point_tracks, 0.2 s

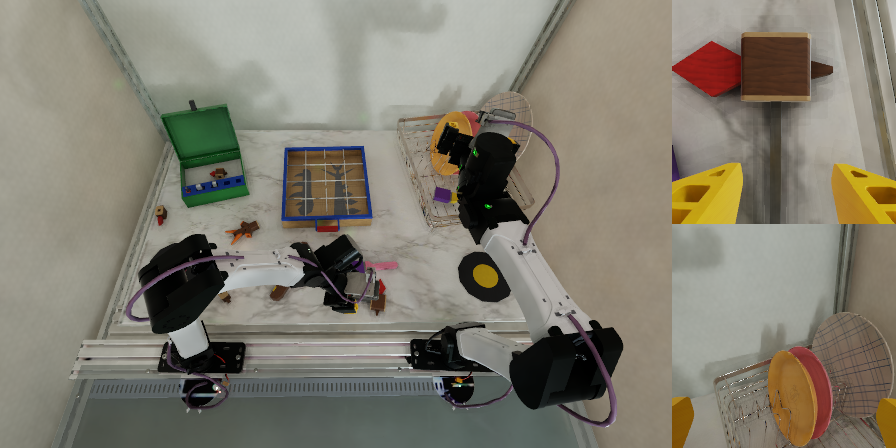R 305 -194 691, 30 -75 59, 95 30 -10, 93. L 49 188 826, 52 51 68, -15 84 -52, 45. Camera 854, 2 -51 -86
0: (474.9, 170.3, 0.621)
1: (451.4, 126.9, 0.697)
2: (503.3, 141.1, 0.686)
10: (330.3, 278.4, 0.744)
11: (353.4, 309.2, 0.809)
12: (356.5, 285.1, 0.843)

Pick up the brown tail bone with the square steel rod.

0: (474.9, 170.3, 0.621)
1: (451.5, 126.8, 0.697)
2: (503.4, 141.0, 0.686)
10: (332.6, 276.4, 0.741)
11: (356.3, 307.1, 0.806)
12: (359.5, 282.5, 0.839)
